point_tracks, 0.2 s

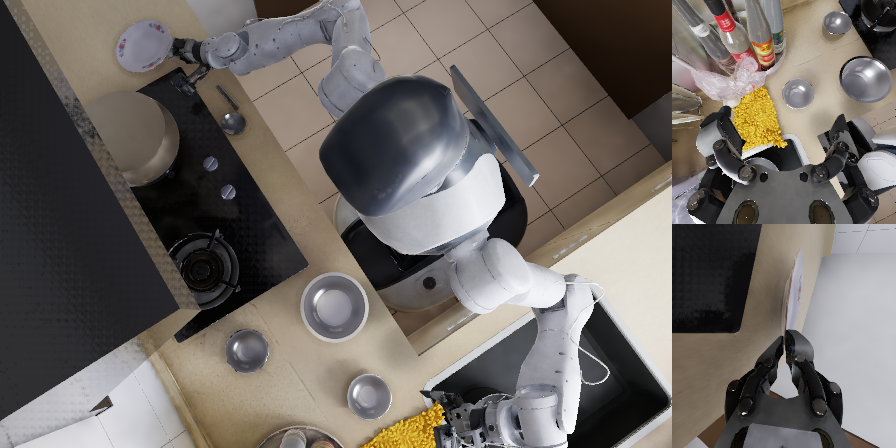R -485 -508 1460, -87 -19 45, -38 -30 -87, 2. L 195 432 1078, -78 25 57, -17 -97 20, 121. Camera 1574, 0 -20 -98
0: (201.2, 51.8, 1.406)
1: (172.8, 52.8, 1.469)
2: (167.7, 48.2, 1.450)
10: (478.4, 422.4, 1.010)
11: (419.4, 390.4, 1.092)
12: (432.8, 458.4, 1.065)

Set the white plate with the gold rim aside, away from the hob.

0: (199.3, 52.1, 1.408)
1: (172.6, 54.1, 1.476)
2: (167.7, 50.0, 1.459)
